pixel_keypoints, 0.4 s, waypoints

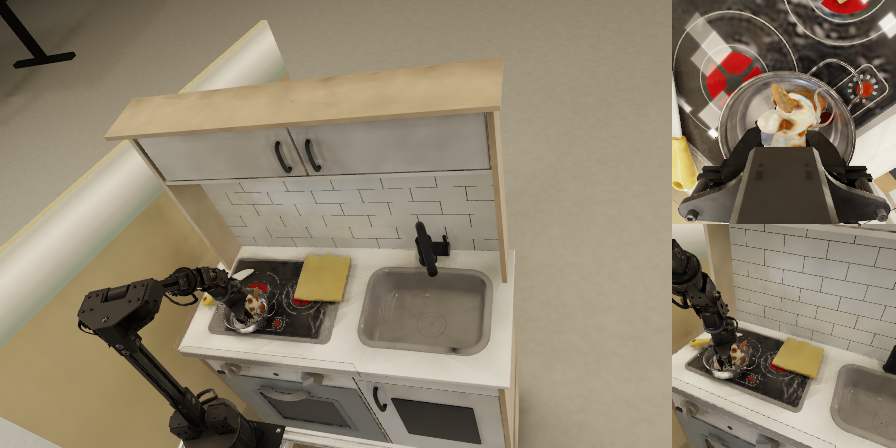R -192 181 1066, 31 52 80, 56 58 -59, 34. Camera 851, -28 -64 -71

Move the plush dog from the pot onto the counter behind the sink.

R368581467397614462401623481
